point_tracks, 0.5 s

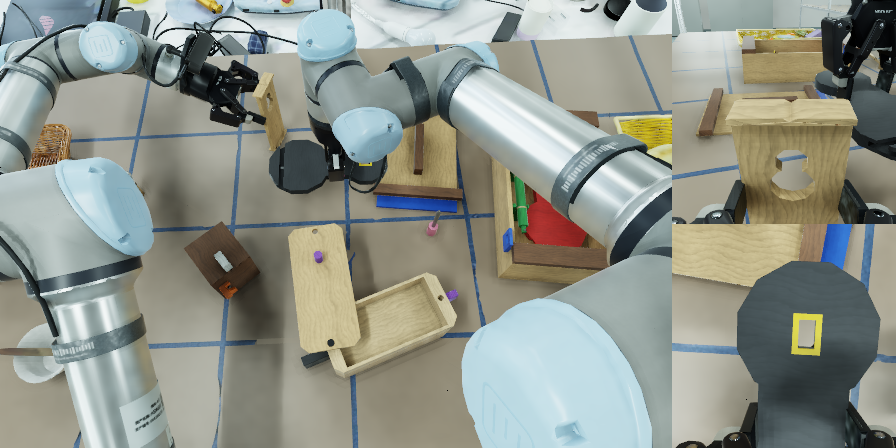R -1 -114 828, 4 40 91, 8 91 -40, 58. L -142 -240 889, 92 33 22, -22 89 -40, 64. Camera 817, -4 -41 -91
0: (332.8, 126.0, 0.719)
1: (334.0, 147.3, 0.844)
2: (337.3, 181.9, 0.813)
10: (209.6, 84.0, 0.863)
11: (261.0, 123.7, 0.872)
12: (272.8, 91.6, 0.906)

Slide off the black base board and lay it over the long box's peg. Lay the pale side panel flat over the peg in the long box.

0: (394.7, 85.2, 0.619)
1: (382.9, 126.7, 0.736)
2: (394.1, 142.2, 0.723)
10: (209.6, 84.0, 0.863)
11: (263.9, 115.8, 0.880)
12: (270.0, 99.2, 0.898)
